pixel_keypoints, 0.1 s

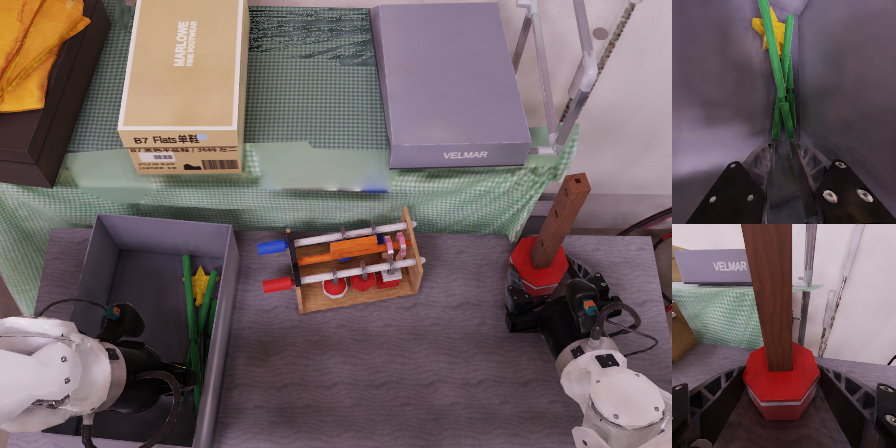R 276 63 1020, -15 -65 74, 99 -15 7, 72. L -190 202 942, 42 22 88, 91 -10 -40, 19. Camera 876, 0 -44 -90

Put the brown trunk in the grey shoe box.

R735668500682573501718564498 L267708455351726454323722460
